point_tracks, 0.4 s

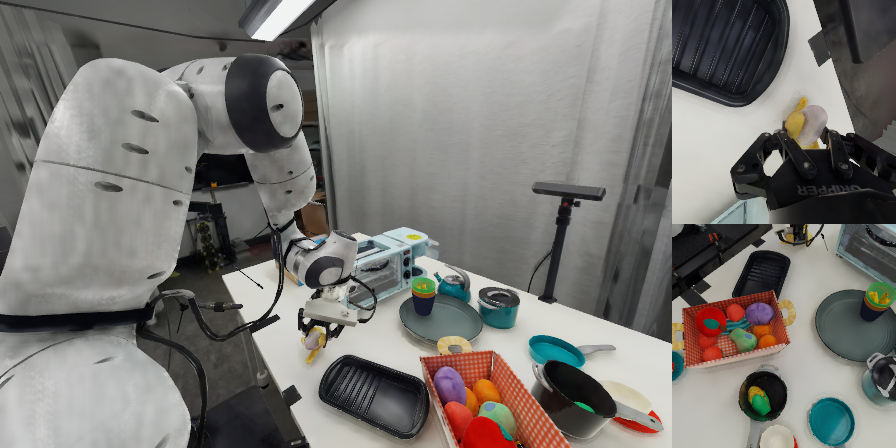R -61 348 756, -25 93 27, -97 -24 -8, 54. Camera 590, -9 -95 -29
0: (324.9, 307.4, 0.723)
1: (327.4, 343.9, 0.759)
2: (303.2, 338.8, 0.753)

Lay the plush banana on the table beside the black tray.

0: (325.4, 306.7, 0.728)
1: (331.3, 343.6, 0.765)
2: (299.9, 337.0, 0.757)
